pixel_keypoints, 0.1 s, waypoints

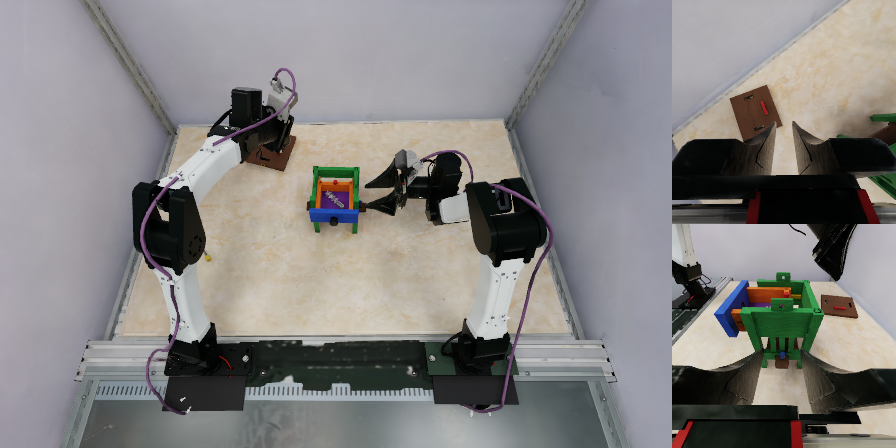R 87 -76 884, -100 -2 4, 4 -87 49, 58. L -143 -239 936, 41 -36 84, 83 53 -17, 25. Camera 862, -3 -48 -88

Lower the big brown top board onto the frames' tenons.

R579458500533477499533436503 L424381548451370546434360542
